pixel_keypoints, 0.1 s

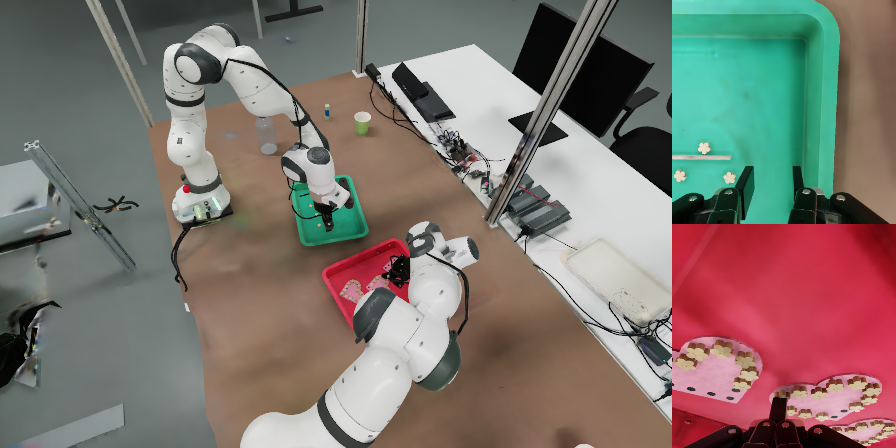R 174 181 1339, -62 32 72, -27 77 -58, 0. L -32 3 1419, 6 59 81, 25 77 -58, 33. Camera 1196, 0 -61 -79

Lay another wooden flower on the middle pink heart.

R575567501550574503549585498 L483462532485499531483486526
